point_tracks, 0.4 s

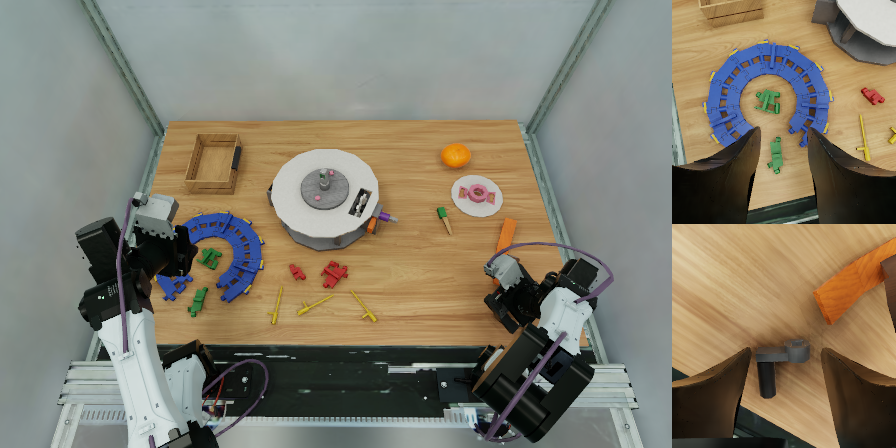R 398 193 936, -24 4 97, 73 -65 21, 67. L -311 46 819, 21 -43 88, 97 21 -13, 43. Camera 941, -2 -50 -86
0: (545.1, 315.8, 0.820)
1: (494.6, 319.8, 0.927)
2: (518.3, 293.8, 0.945)
10: (146.6, 279.1, 0.713)
11: (197.7, 249.9, 0.814)
12: (169.2, 243.2, 0.823)

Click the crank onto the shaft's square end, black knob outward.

0: (543.8, 317.0, 0.823)
1: (493.6, 321.1, 0.929)
2: (517.5, 295.2, 0.948)
10: (146.5, 279.0, 0.713)
11: (197.8, 249.8, 0.814)
12: (168.9, 243.1, 0.823)
